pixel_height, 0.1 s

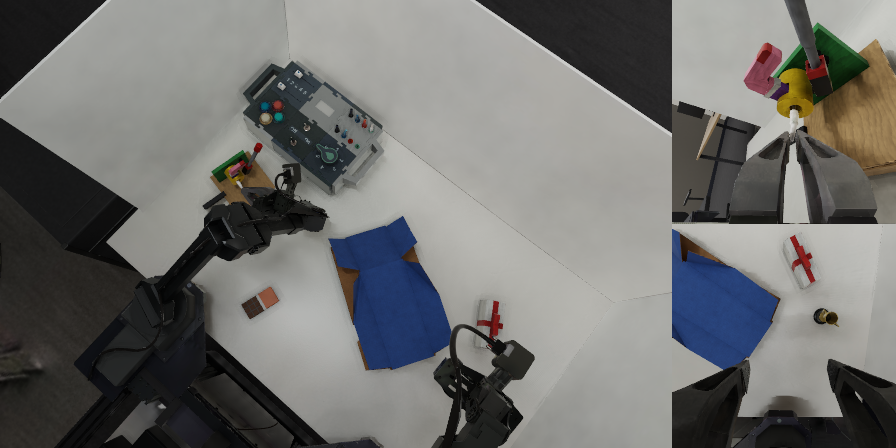R 253 923 -89, 17 97 20, 78 -1 -62, 67. L -221 1184 349, -88 24 42, 40 86 33, 4. Camera 1269, 1 98 22, 100 -1 0

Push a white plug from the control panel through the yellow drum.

R470381346500500500500 L246191085499500501496
